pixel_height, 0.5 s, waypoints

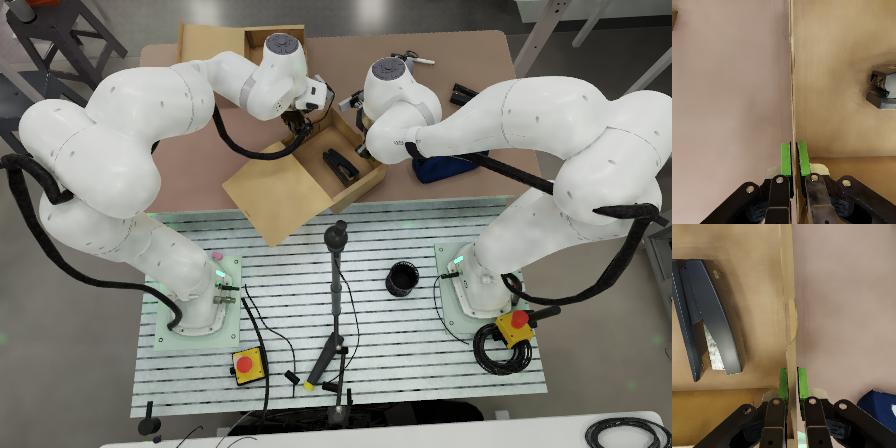R 105 1019 589, 0 100 -1, 77 0 64, 8. L -113 1018 652, 0 100 0, 65 0 -76, 4. Camera 1081, 0 94 35, 100 0 0

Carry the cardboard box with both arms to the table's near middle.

R374155060500501500529 L297135061501501500533
